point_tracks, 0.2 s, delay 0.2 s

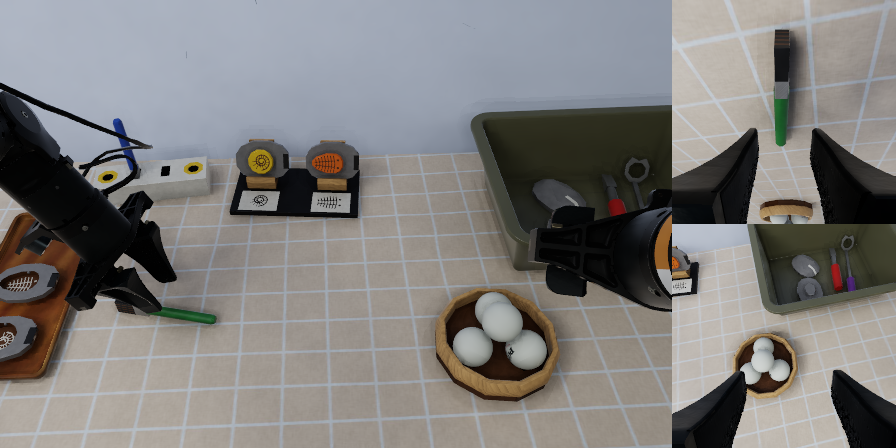R 199 25 398, 12 8 99, 99 11 -13, 65. L -197 71 607, 43 68 60, 17 -71 68, 35. Camera 525, -2 -70 -71
0: (704.5, 254.7, 0.279)
1: (552.4, 251.8, 0.403)
2: (677.7, 265.4, 0.393)
10: (77.5, 213.1, 0.535)
11: (165.0, 269.5, 0.626)
12: (145.3, 309.5, 0.588)

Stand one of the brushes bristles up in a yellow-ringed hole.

0: (704.9, 254.5, 0.279)
1: (551.9, 251.6, 0.403)
2: (678.3, 265.4, 0.392)
10: (88.3, 231.0, 0.550)
11: (172.7, 283.9, 0.640)
12: (153.3, 324.3, 0.601)
